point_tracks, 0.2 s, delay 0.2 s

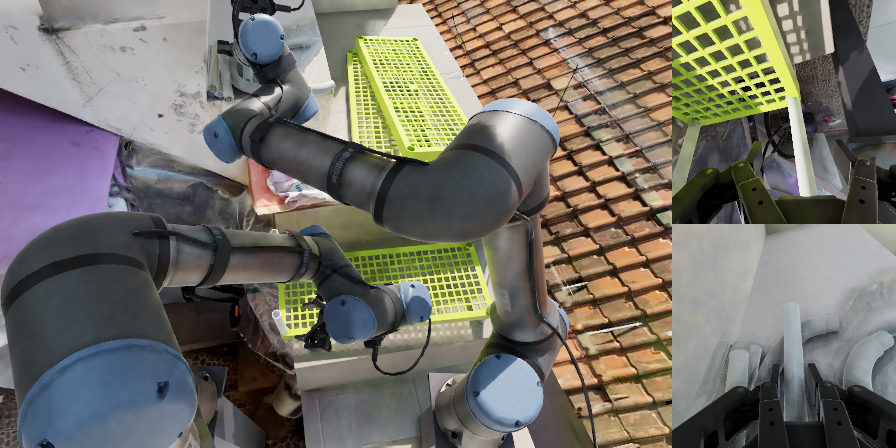R -211 -401 923, -29 -31 90, 95 0 30, 29. L -75 222 886, -69 28 66, -18 82 -54, 70. Camera 1019, 0 -57 -82
0: (251.3, 49.4, 0.815)
1: (235.8, 52.6, 0.916)
2: (257.1, 55.3, 0.930)
10: (340.2, 315.3, 0.807)
11: (298.3, 341.4, 0.862)
12: (307.5, 303.5, 0.911)

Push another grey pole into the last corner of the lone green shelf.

0: (251.0, 50.8, 0.817)
1: (235.7, 53.9, 0.918)
2: (256.8, 56.6, 0.933)
10: (340.1, 315.3, 0.807)
11: (298.2, 341.6, 0.862)
12: (307.4, 303.5, 0.911)
